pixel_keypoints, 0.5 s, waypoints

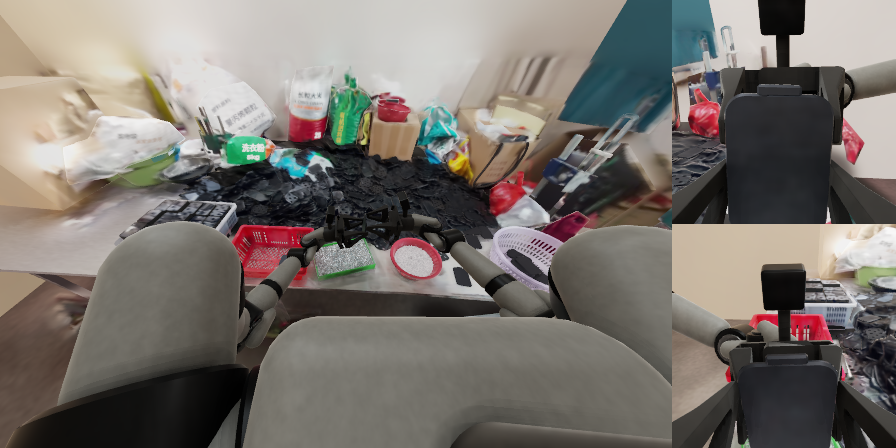R 106 -7 607, -100 -2 1, 2 -71 70, 56. L 92 12 628, 96 -19 -20, 0 72 -69, 54. Base. Camera 677, 0 -70 -72

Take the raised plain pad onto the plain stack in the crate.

R569497497534512487530484498 L493515500529516506527496495
